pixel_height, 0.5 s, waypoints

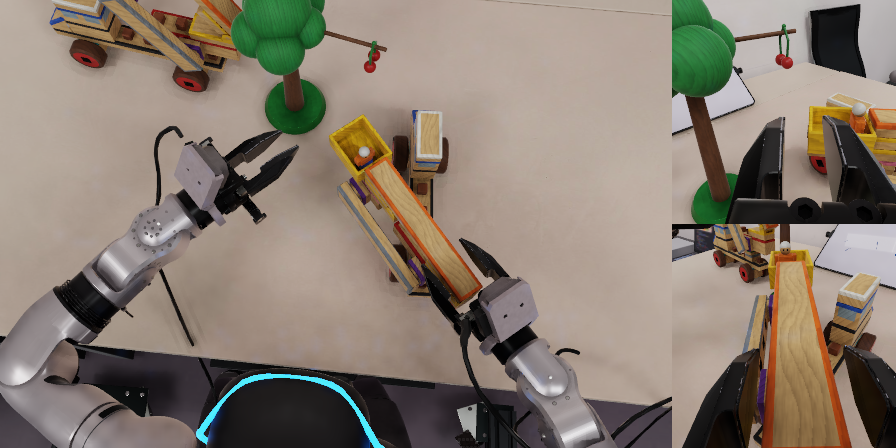R 128 754 167, -54 19 82, 83 -2 55, 48. L -63 709 291, 78 0 63, 63 0 -78, 22. Camera 917, 0 96 27, 100 0 0

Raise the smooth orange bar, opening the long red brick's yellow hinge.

R442253161499500500459 L281145208500500500501
